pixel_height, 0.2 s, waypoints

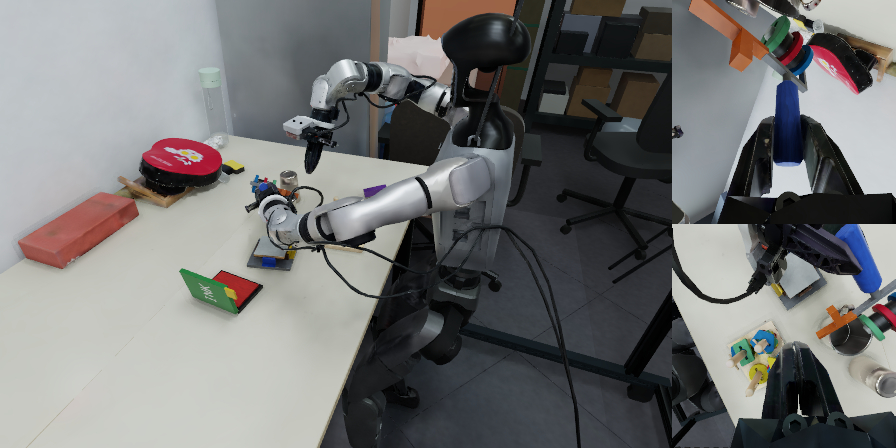R -58 440 854, -23 93 -30, -76 2 65, 1. L -160 476 829, -36 6 93, -86 36 -36, 20. Camera 627, 0 57 82, 100 0 0

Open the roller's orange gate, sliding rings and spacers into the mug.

R310169187499500500499 L270189148500501525488
